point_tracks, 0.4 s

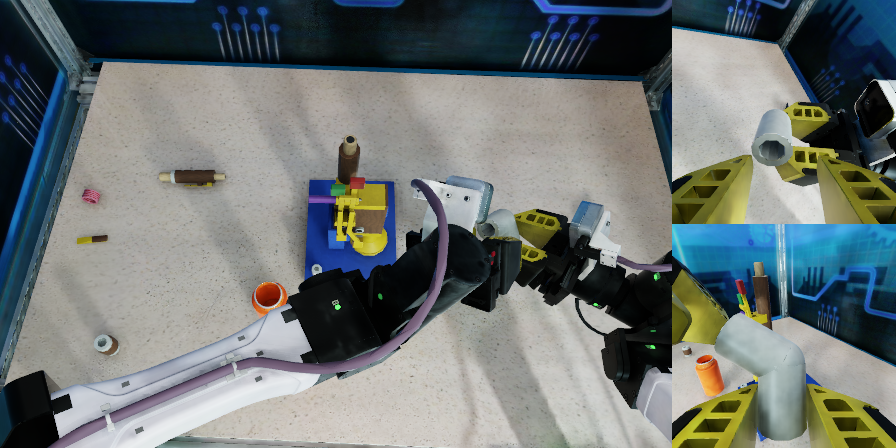R 216 12 648, -84 -49 24, 55 -74 38, 28. L 174 19 596, 68 -35 65, 73 21 -65, 41. Camera 826, 1 -43 -90
0: (601.3, 283.6, 0.619)
1: (500.8, 248.1, 0.639)
2: (516.9, 219.5, 0.657)
10: (428.8, 285.4, 0.518)
11: (512.6, 247.2, 0.576)
12: (463.7, 235.0, 0.616)

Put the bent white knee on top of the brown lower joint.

0: (603.6, 287.8, 0.611)
1: (506.5, 243.5, 0.634)
2: (513.3, 230.9, 0.641)
10: (428.8, 285.4, 0.518)
11: (512.6, 247.2, 0.576)
12: (463.5, 235.1, 0.616)
